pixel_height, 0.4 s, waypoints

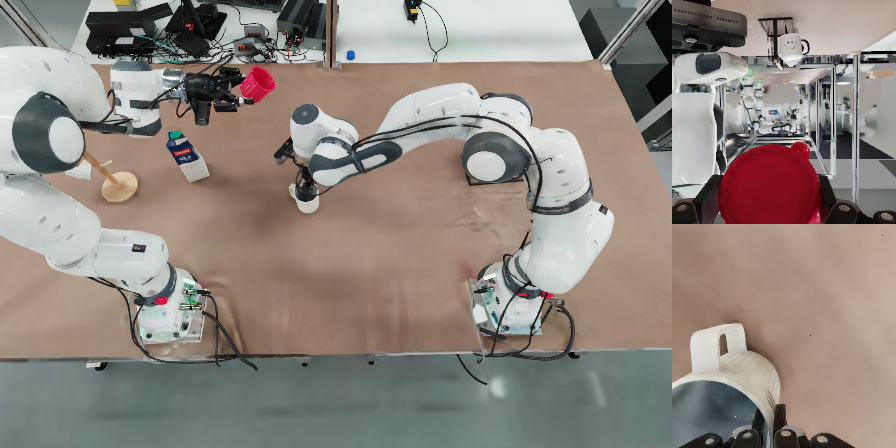R -66 1044 615, 1 100 0, 54 -1 84, 5. L -222 747 743, 100 8 3, -3 0 100, 66. Camera 1127, 1 91 41, 100 -1 0

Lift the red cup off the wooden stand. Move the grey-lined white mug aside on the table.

R313185084499500500535 L253090381500500500460
